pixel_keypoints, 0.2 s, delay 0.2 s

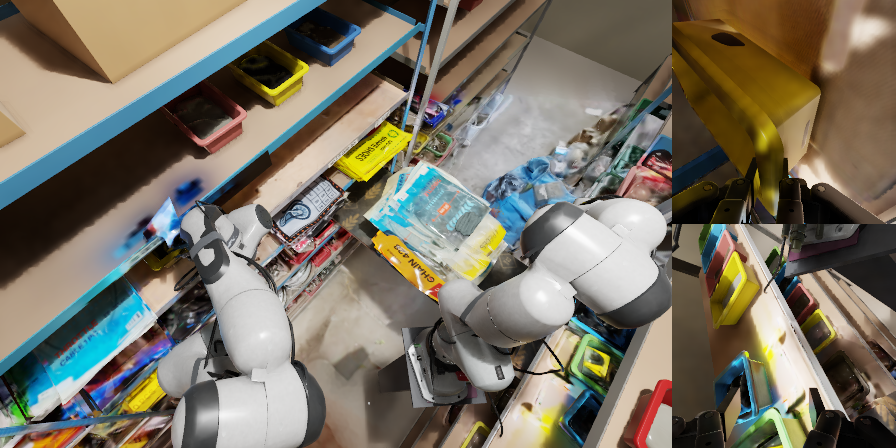R 649 274 978, -15 97 21, -19 -24 95, 60. L -473 82 972, -85 29 45, 50 73 46, 19. Camera 1198, -1 -46 -89

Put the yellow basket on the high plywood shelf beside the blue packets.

R730581500730649496706627504 L367524505342544499338536508
